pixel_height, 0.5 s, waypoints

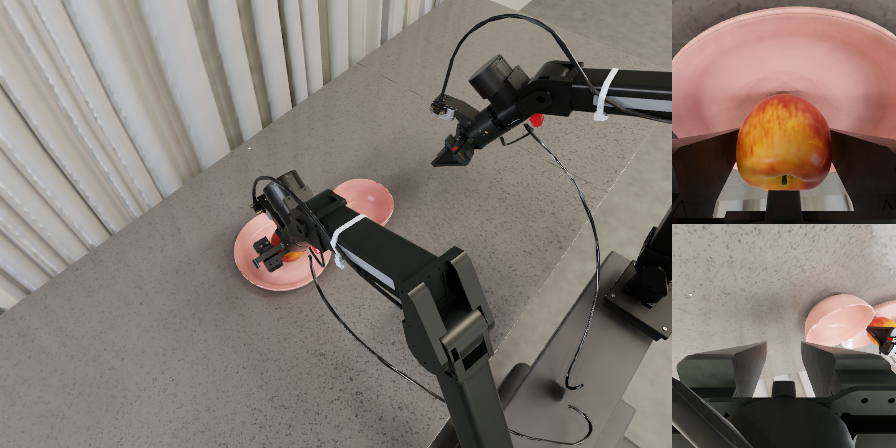R 203 669 650, -59 80 9, -48 -25 -84, 34. L -95 759 506, -29 88 38, -79 0 -61, 65. Camera 792, 0 81 59, 100 0 0

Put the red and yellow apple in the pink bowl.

R441159122500500499501 L292223097499499500459
